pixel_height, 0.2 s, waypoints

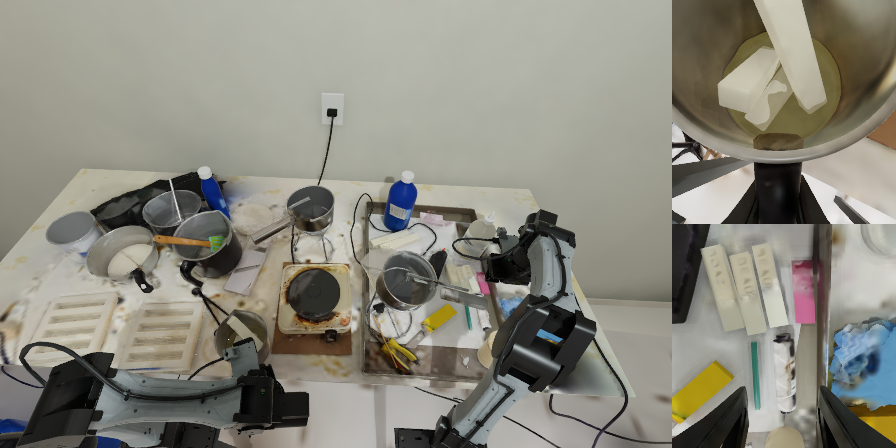R 452 728 424, 2 98 20, 99 0 -10, 44. L -178 778 194, -25 78 57, 92 0 39, 18. Camera 869, 2 77 64, 100 -2 0

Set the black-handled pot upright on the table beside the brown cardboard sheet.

R497278141500500500501 L252379081494498498482
